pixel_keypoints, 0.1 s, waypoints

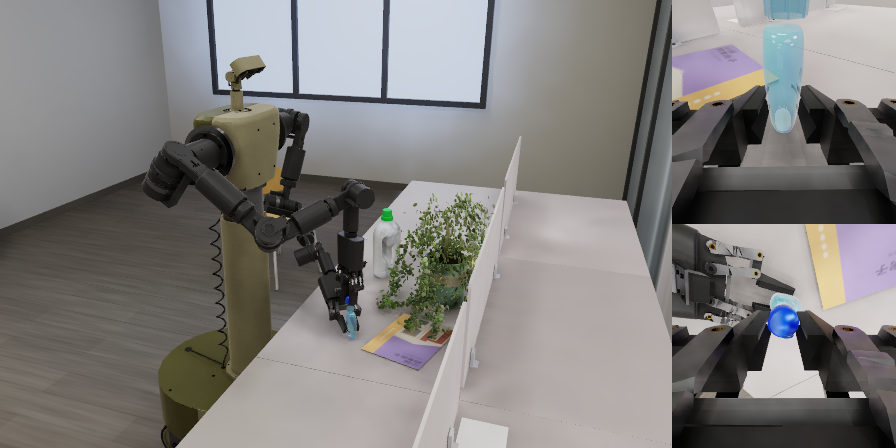R 41 223 1785, -1 94 34, 58 28 -77, 24. L 43 316 1828, 28 67 -68, -95 10 -29, 25. Camera 958, 0 -94 -34

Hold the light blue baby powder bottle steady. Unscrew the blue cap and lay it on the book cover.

R514555499512608494516612504 L503609500511653502517652498
